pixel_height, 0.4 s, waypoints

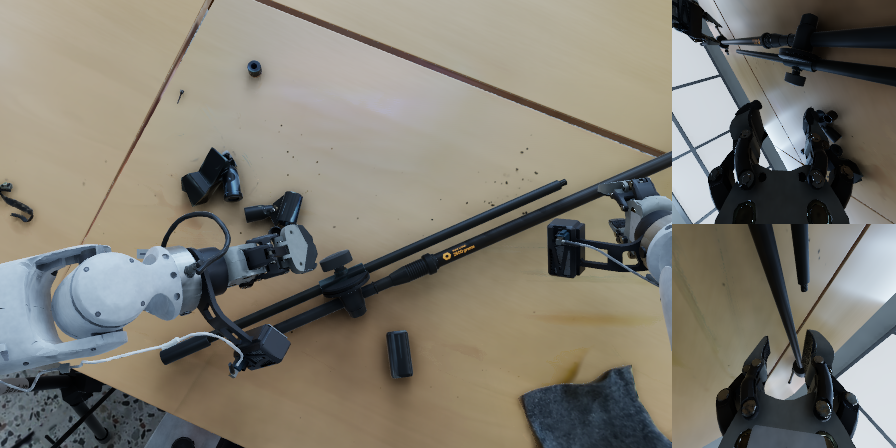R 376 787 207, 0 85 53, -15 -53 84, 46. L -53 764 134, 76 59 27, -57 81 -14, 53. Camera 876, 0 98 22, 100 0 0

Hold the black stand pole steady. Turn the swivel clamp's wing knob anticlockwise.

R609193069492484480499 L308256080514521512499
